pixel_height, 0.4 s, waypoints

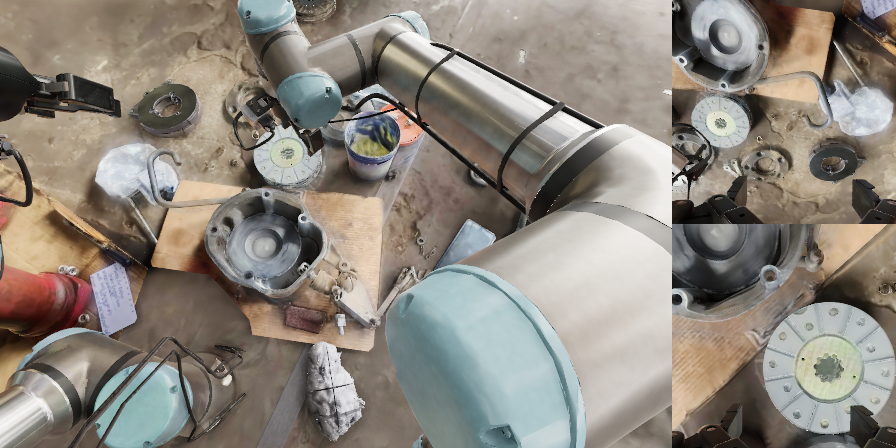R -95 604 446, 2 100 5, -64 -3 77, 87. L -349 347 311, 1 88 48, -100 1 1, 88. Camera 744, -3 93 37, 100 3 0

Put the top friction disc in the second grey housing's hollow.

R298162069500500500501
